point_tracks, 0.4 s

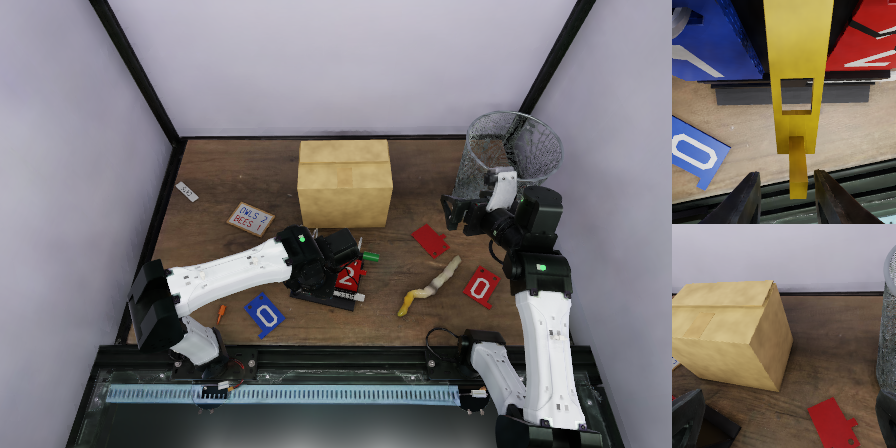R 270 -55 773, -32 -52 79, 94 -10 31, 93. L -49 147 860, 4 39 92, 97 20 -13, 27. Camera 959, -1 -52 -86
0: (503.7, 228.2, 0.678)
1: (441.7, 200.1, 0.755)
2: (487.0, 195.6, 0.791)
10: (309.9, 273.3, 0.750)
11: (324.9, 289.6, 0.857)
12: (305.4, 285.0, 0.863)

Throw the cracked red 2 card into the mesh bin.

0: (503.7, 228.2, 0.678)
1: (441.7, 200.0, 0.755)
2: (487.1, 195.5, 0.790)
10: (311.5, 272.5, 0.751)
11: (327.6, 287.1, 0.859)
12: (307.7, 282.5, 0.865)
